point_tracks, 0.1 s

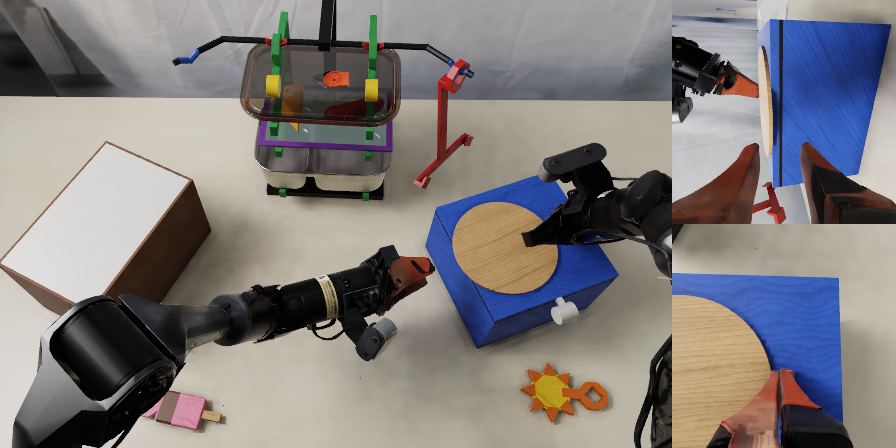R 310 0 829, -14 8 99, 94 -30 16, 0. L 115 68 800, 92 -21 34, -17 56 81, 30. Camera 849, 0 -50 -86
0: (605.4, 215.9, 0.711)
1: (548.8, 226.1, 0.828)
2: (561.2, 221.8, 0.831)
10: (340.0, 295.9, 0.759)
11: (415.3, 282.8, 0.820)
12: (426.0, 264.9, 0.779)

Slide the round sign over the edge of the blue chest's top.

0: (593.6, 220.4, 0.715)
1: (538.3, 232.8, 0.831)
2: (550.6, 228.6, 0.834)
10: (340.0, 295.9, 0.759)
11: (415.4, 282.8, 0.820)
12: (425.9, 265.0, 0.780)
